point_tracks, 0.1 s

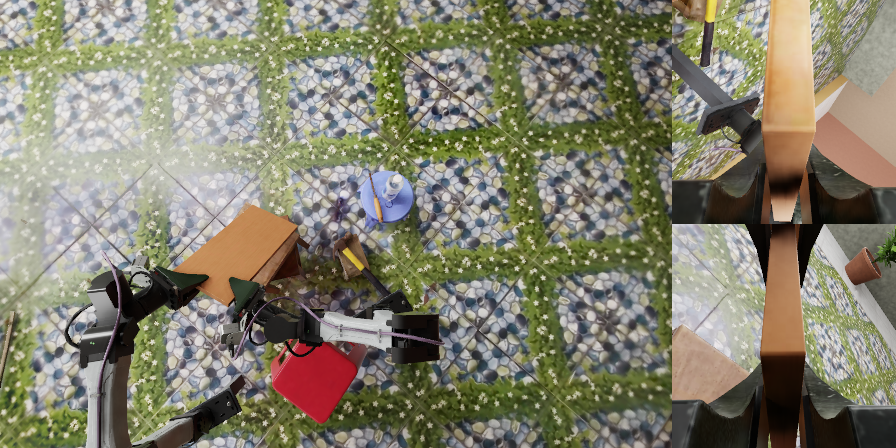R -265 155 842, -91 -39 11, 24 -74 -63, 15. L -337 141 831, 52 -43 74, 25 -75 -61, 15. Camera 1483, 0 -17 -99
0: (274.2, 304.5, 0.829)
1: (231.9, 289.1, 0.853)
2: (232.5, 280.5, 0.831)
10: (158.4, 309.6, 0.742)
11: (201.9, 275.3, 0.820)
12: (201.9, 284.3, 0.841)

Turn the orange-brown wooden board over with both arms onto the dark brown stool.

0: (272.7, 305.9, 0.854)
1: (232.4, 286.7, 0.872)
2: (232.3, 283.1, 0.856)
10: (160.1, 308.2, 0.778)
11: (201.6, 274.0, 0.846)
12: (202.1, 277.9, 0.861)
